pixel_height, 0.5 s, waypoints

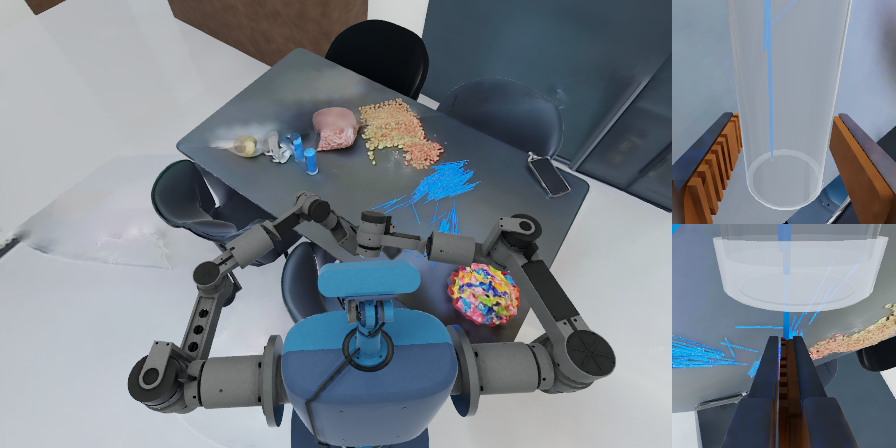R 148 1009 583, 30 71 63, -65 -33 68, 0. L 64 1056 538, 59 80 -6, 35 -33 -88, 38. Camera 1114, -2 86 51, 100 2 0

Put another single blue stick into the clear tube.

R389228101499498500500 L365247061501502500487
